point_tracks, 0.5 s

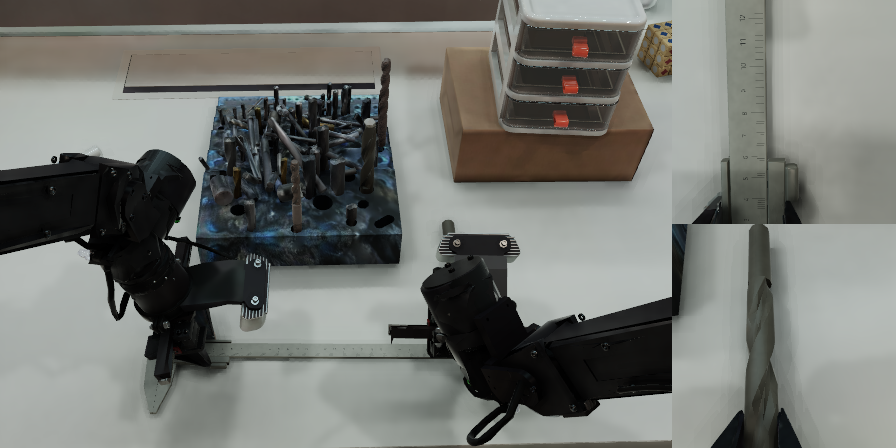R 135 97 839, -1 -13 99, 100 4 2, 16. L -141 131 822, 29 64 71, 0 74 -67, 29. Camera 718, 1 -66 -75
0: (481.8, 344.5, 0.720)
1: (443.4, 312.1, 0.839)
2: (476.0, 313.4, 0.840)
10: (152.2, 280.5, 0.736)
11: (201.4, 366.8, 0.805)
12: (206.8, 327.6, 0.838)

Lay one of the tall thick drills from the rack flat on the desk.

0: (480.7, 353.8, 0.732)
1: (452.1, 316.3, 0.850)
2: (470.3, 316.4, 0.850)
10: (152.0, 280.5, 0.737)
11: (201.8, 362.2, 0.809)
12: (206.0, 331.7, 0.834)
